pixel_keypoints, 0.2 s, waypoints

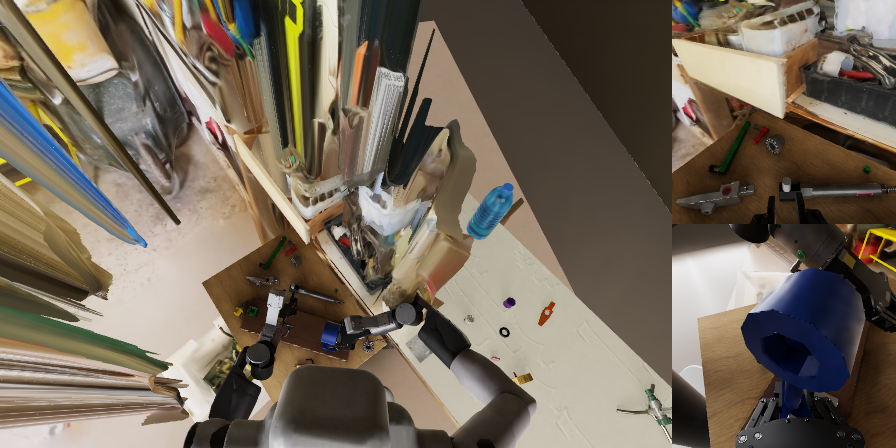R -15 351 1179, -85 38 35, -20 -87 46, 25. L -150 222 1229, 18 -51 84, 97 25 -6, 24. Camera 1202, 1 -47 -88

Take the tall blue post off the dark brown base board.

R530659497495685499494668496 L441646500458607500447603500
